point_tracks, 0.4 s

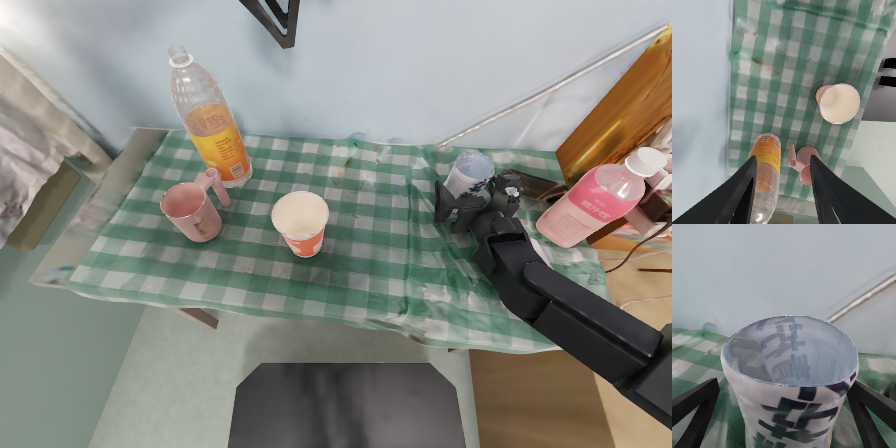R 245 -78 571, -15 -80 58, 99 -13 8, 99. L -60 -236 358, 15 48 86, 6 87 -49, 41. Base. Camera 521, 0 -50 -87
0: (492.7, 234.5, 0.502)
1: (434.3, 186.7, 0.567)
2: (493.6, 179.4, 0.576)
10: (245.5, -121.0, 0.255)
11: (285.7, 41.5, 0.343)
12: (286.8, 13.7, 0.373)
base: (0.000, 0.000, 0.000)

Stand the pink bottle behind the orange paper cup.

0: (509.3, 259.3, 0.471)
1: (447.4, 204.9, 0.539)
2: (511.2, 198.7, 0.545)
10: (245.3, -121.0, 0.255)
11: (285.6, 41.4, 0.343)
12: (286.6, 13.7, 0.373)
